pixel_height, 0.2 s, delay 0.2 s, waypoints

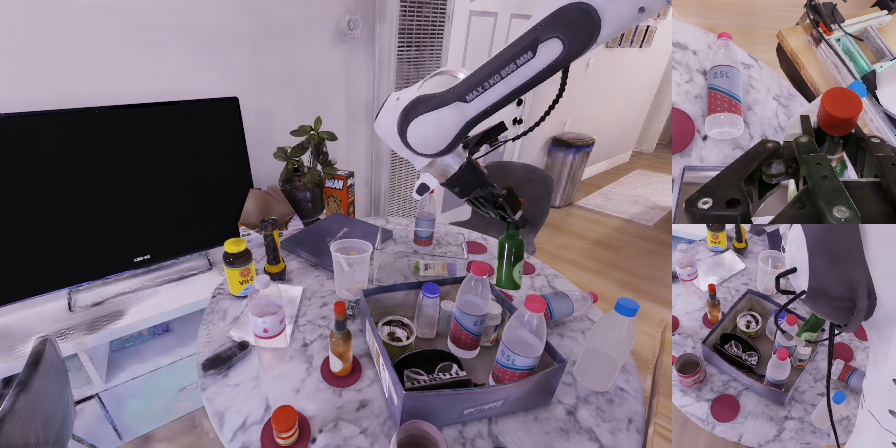R 352 294 574, 78 60 -18, 12 -43 -89, 27. Camera 600, -1 46 89, 100 2 0

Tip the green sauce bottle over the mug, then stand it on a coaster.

R519228245536507490473
